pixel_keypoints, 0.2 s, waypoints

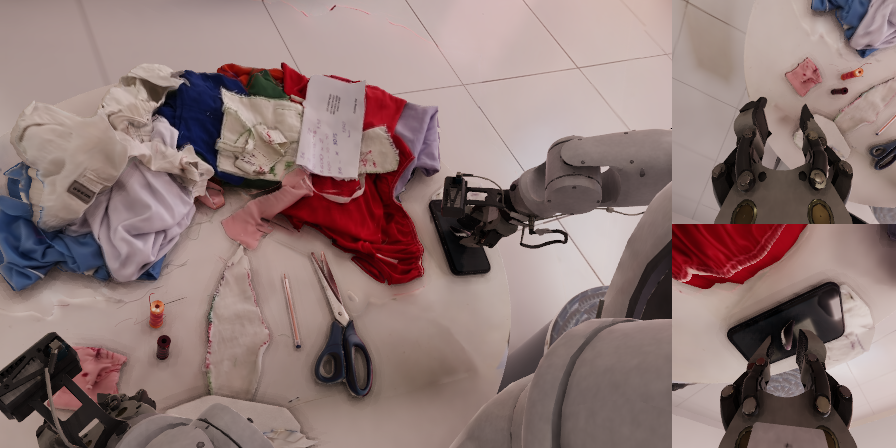R 238 18 1054, -48 38 79, 19 -84 51, 32. L -257 202 589, -67 6 74, 58 -58 57, 41. Camera 822, 28 -51 -81

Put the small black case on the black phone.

R676476499628534500631494501 L296836497275760501222835496
